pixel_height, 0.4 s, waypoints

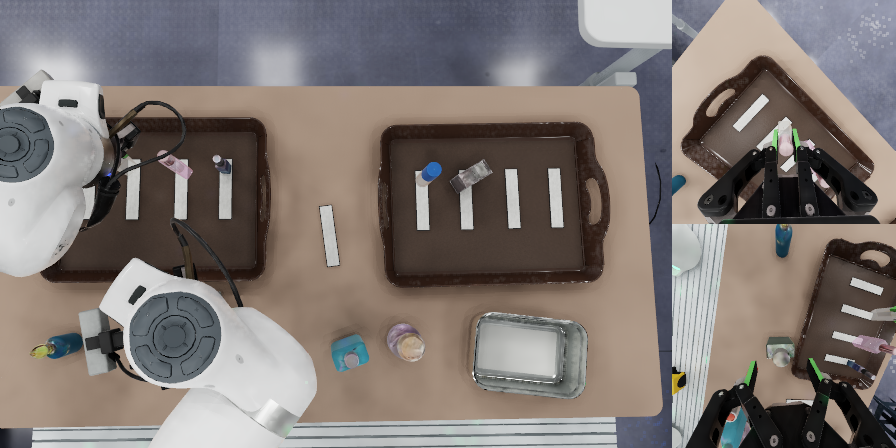R -183 710 -65, -25 97 -7, -25 0 97, 84. L -337 765 182, -18 96 19, 71 0 70, 25. Camera 854, 3 99 10, 100 -3 0

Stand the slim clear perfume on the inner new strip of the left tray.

R202316095499496501499 L117160076500499501475
